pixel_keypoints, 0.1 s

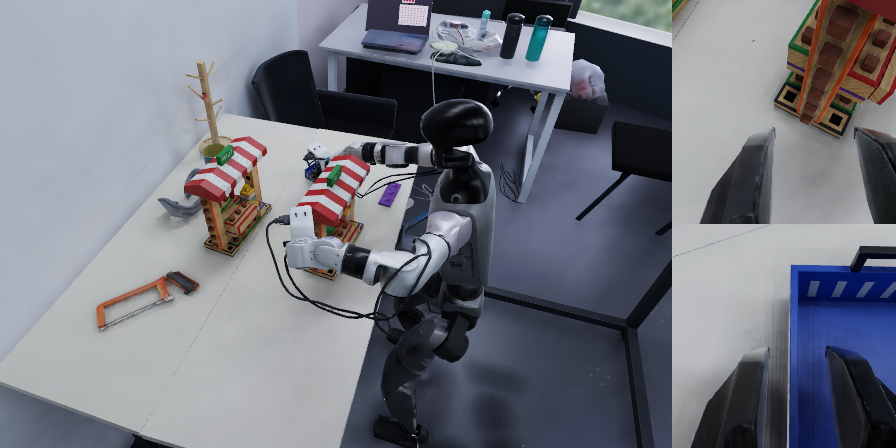R -72 -156 1524, -55 20 81, 64 -52 56, 22. L -65 43 1057, -2 -8 100, 99 -10 1, 32. Camera 972, 0 -72 -70

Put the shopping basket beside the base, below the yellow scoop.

R498413501475433503482426499 L469538500483526500460530500
